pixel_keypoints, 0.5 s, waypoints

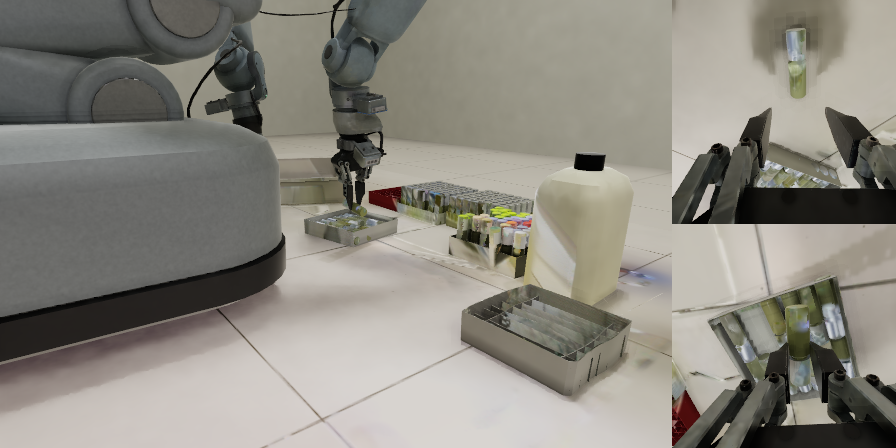R 40 -43 985, 4 91 41, -86 24 -44, 19. L -171 -66 1089, 18 96 23, 23 -27 93, 49. Camera 310, 0 -96 -28

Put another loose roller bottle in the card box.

R532389546536467534528471536 L411406513427474517417485511
